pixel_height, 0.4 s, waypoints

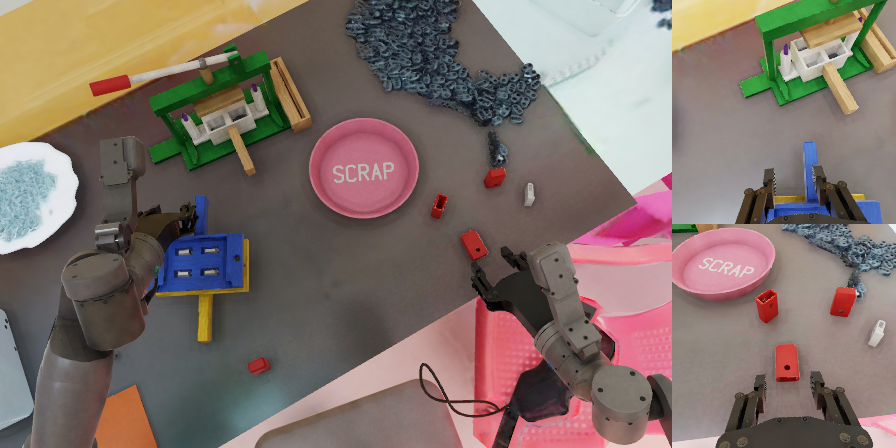R 179 810 212, -37 50 78, 90 0 43, 42. L -269 736 273, -4 76 65, 100 -2 9, 36. Camera 855, -5 95 32, 100 6 0

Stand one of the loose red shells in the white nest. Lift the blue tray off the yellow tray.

R492263045500500500499 L193219100464504500501
